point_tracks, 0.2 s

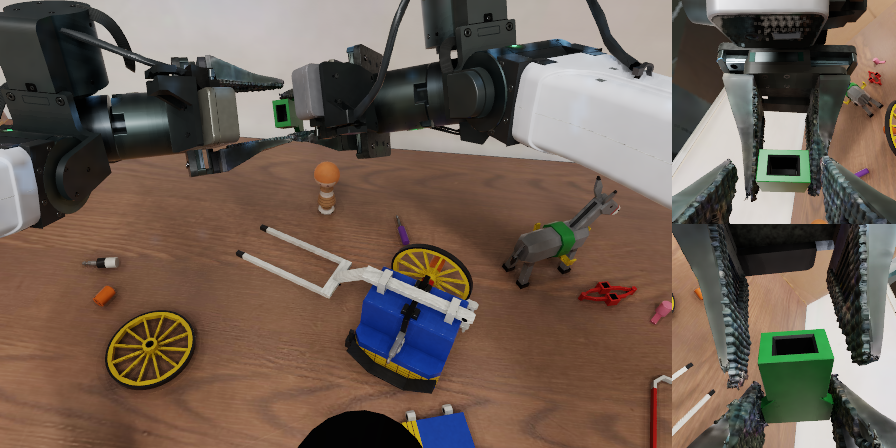R -40 -115 470, -90 3 43, -10 -98 -14, 34. L -62 -110 440, 93 -16 32, 12 98 14, 46. Camera 567, 3 -70 -71
0: (408.5, 98.7, 0.418)
1: (301.1, 141.3, 0.474)
2: (295.4, 89.5, 0.466)
10: (143.4, 124.4, 0.401)
11: (278.0, 146.8, 0.444)
12: (268.4, 78.7, 0.435)

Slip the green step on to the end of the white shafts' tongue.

0: (409.6, 99.1, 0.417)
1: (301.4, 134.7, 0.472)
2: (297.4, 98.1, 0.467)
10: (142.2, 125.7, 0.401)
11: (277.1, 148.9, 0.444)
12: (267.3, 79.4, 0.435)
